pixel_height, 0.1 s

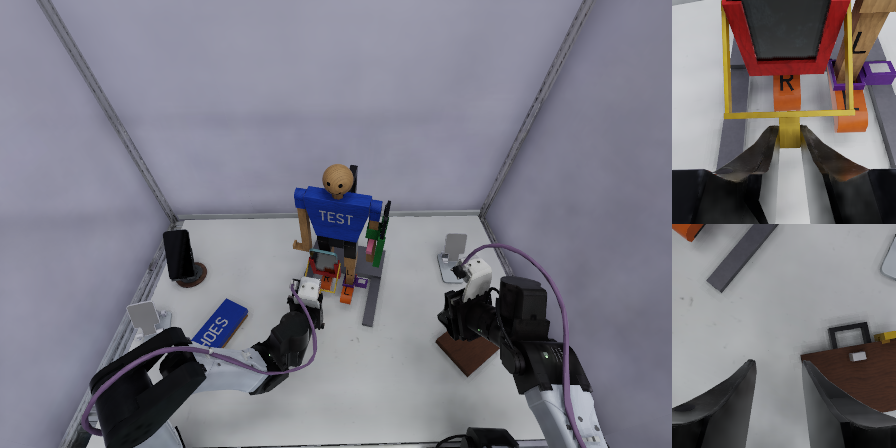R 245 624 333, -32 57 76, 92 1 39, 36. L -52 709 427, 24 12 96, 97 -1 -24, 14. Camera 836, 0 72 69, 100 0 0

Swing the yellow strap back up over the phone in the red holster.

R449312212500500500501 L315293160497500501493
